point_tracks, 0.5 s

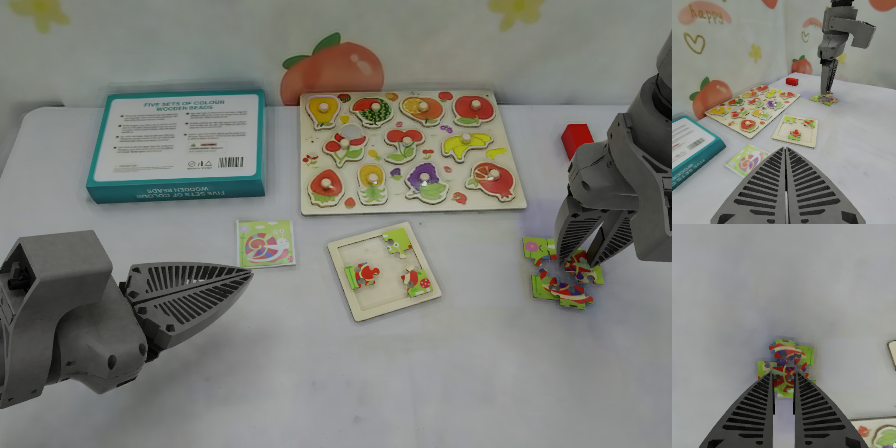R 275 34 634, 1 53 85, -100 -4 4, 26. L -94 56 538, 70 -16 70, 58 70 -43, 0. Camera 584, 3 -54 -84
0: (623.3, 192.1, 0.533)
1: (599.3, 254.6, 0.633)
2: (557.9, 252.7, 0.635)
10: (116.7, 315.3, 0.454)
11: (243.4, 289.4, 0.534)
12: (232.9, 274.0, 0.542)

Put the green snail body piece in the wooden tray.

0: (428.7, 193.9, 0.533)
1: (420.4, 246.9, 0.642)
2: (384.6, 254.7, 0.632)
10: (116.9, 315.2, 0.454)
11: (243.5, 289.3, 0.534)
12: (233.0, 274.0, 0.542)
